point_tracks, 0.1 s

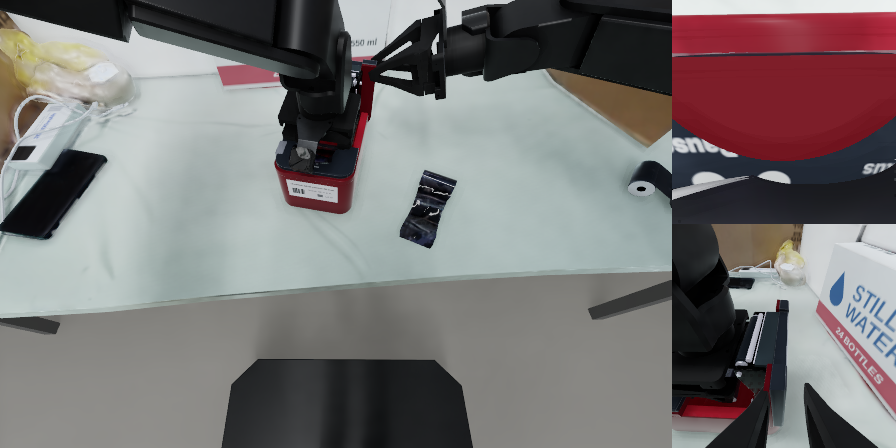R 61 -223 426, -92 1 39, 17 -88 44, 25. L -19 -119 481, 3 43 90, -98 -18 11, 53. Base. Camera 408, 0 -50 -87
0: (470.8, 47.8, 0.380)
1: (376.8, 78.5, 0.416)
2: (380.3, 57.9, 0.436)
10: (318.0, 87.3, 0.373)
11: (302.1, 146.5, 0.485)
12: (346.4, 153.4, 0.477)
base: (0.000, 0.000, 0.000)

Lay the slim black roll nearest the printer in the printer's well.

0: (470.8, 47.9, 0.380)
1: (376.8, 78.5, 0.416)
2: (380.3, 57.9, 0.436)
10: (318.0, 90.4, 0.377)
11: (305.0, 149.1, 0.488)
12: (343.2, 155.0, 0.481)
base: (0.000, 0.000, -0.001)
